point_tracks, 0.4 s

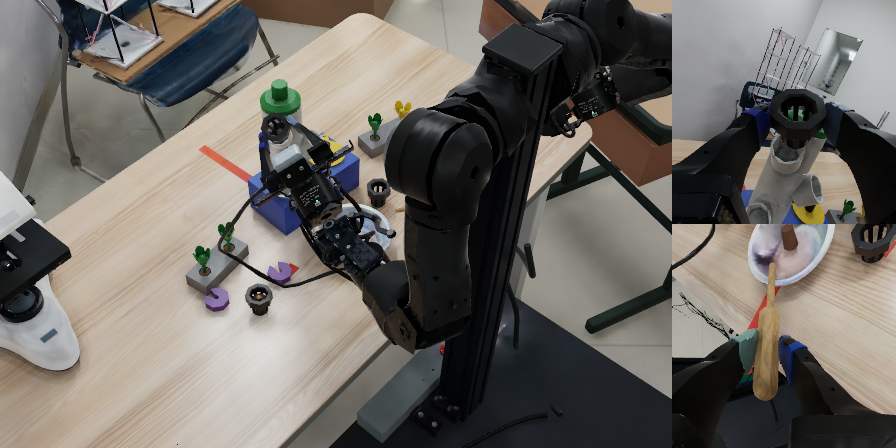R 181 -43 1403, -71 63 30, 11 -33 94, 17. L -87 -140 1272, -47 -84 28, 86 -51 -7, 40. Camera 1126, 0 -67 -74
0: (505.6, 148.2, 1.367)
1: (448.5, 200.6, 1.386)
2: (448.1, 193.9, 1.421)
10: (314.2, 196.1, 1.238)
11: (293.8, 117.8, 1.270)
12: (258.9, 138.7, 1.274)

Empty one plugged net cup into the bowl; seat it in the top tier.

0: (505.6, 148.2, 1.367)
1: (448.4, 199.1, 1.394)
2: (448.2, 195.4, 1.413)
10: (311.4, 197.7, 1.258)
11: (281.1, 125.6, 1.287)
12: (269.3, 132.1, 1.288)
